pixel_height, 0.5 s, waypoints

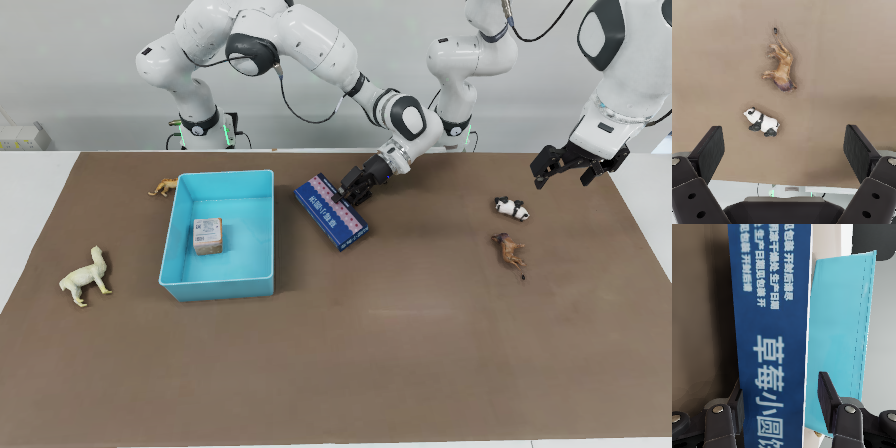R 28 833 673, -75 37 -55, -30 -93 -21, 54. L 450 571 518, 4 99 9, -100 5 -6, 88. Camera 873, 2 81 59, 100 -3 0

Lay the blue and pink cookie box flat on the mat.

R343199045501500501499
